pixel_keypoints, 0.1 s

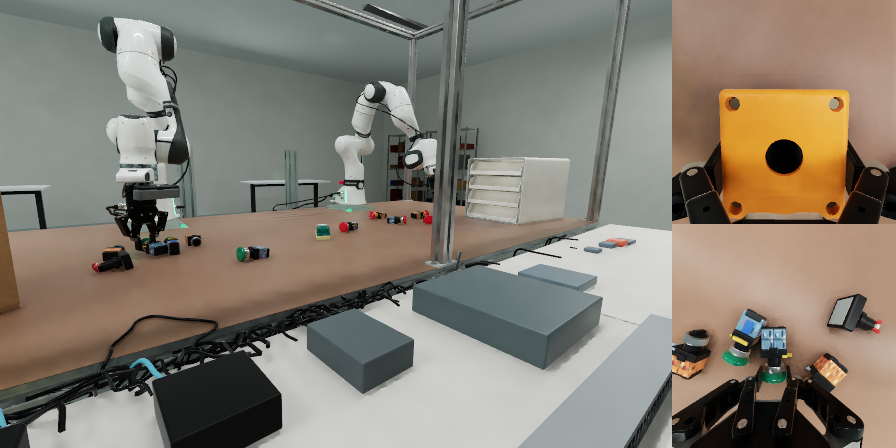R -543 60 933, -1 98 17, -49 15 -86, 40. L 510 -60 1560, 21 98 3, -51 14 -85, 77. Camera 245, 1 -99 -17

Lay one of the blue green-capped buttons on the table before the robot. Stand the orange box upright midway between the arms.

R306447495313509477307511514 L601432496605469506607468485
